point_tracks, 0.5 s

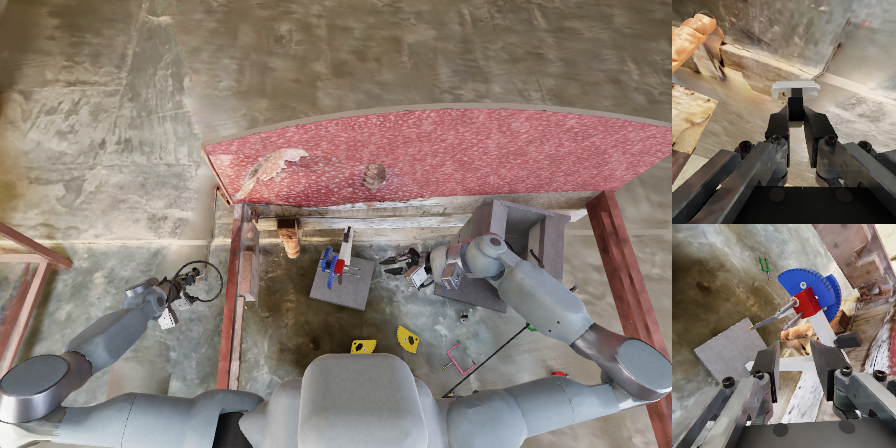R 140 123 1130, -75 15 64, -47 -80 -36, 28. L -460 156 1286, 10 -19 98, -94 29 15, 12. Camera 1549, 0 -40 -91
0: (422.2, 263.2, 1.053)
1: (388.4, 273.3, 1.139)
2: (381.2, 260.4, 1.121)
10: (177.1, 284.3, 1.169)
11: (191.0, 273.0, 1.289)
12: (199.6, 270.4, 1.284)

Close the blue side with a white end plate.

0: (422.2, 263.2, 1.053)
1: (388.5, 273.4, 1.139)
2: (381.2, 260.3, 1.121)
10: (176.0, 267.8, 1.063)
11: (198.1, 260.4, 1.181)
12: (203.4, 257.8, 1.176)
